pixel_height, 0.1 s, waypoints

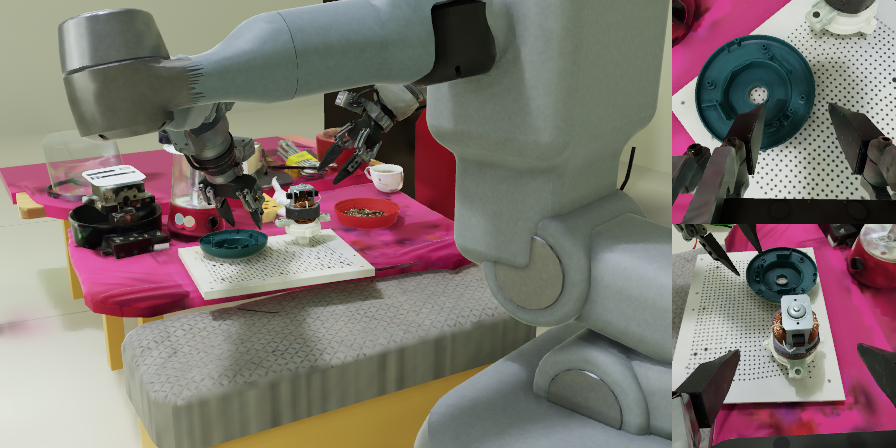R -19 352 1337, -67 71 -23, -32 0 95, 90. L -153 403 1227, 18 83 53, 94 1 -34, 49. Camera 488, 0 31 95, 100 1 0

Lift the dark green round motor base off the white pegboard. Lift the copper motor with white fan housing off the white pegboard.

R310199096500501500498 L255239051498500499497
